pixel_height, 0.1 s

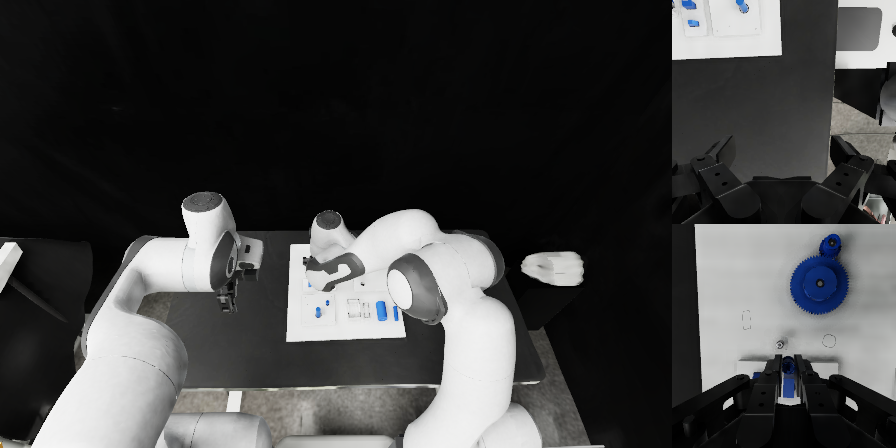R -32 1031 670, -8 98 15, 100 8 5, 11. L -234 786 438, -1 100 -2, 1 -2 -100, 85. Camera 1093, 2 76 65, 100 -2 0

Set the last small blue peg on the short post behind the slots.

R319271054504501502489
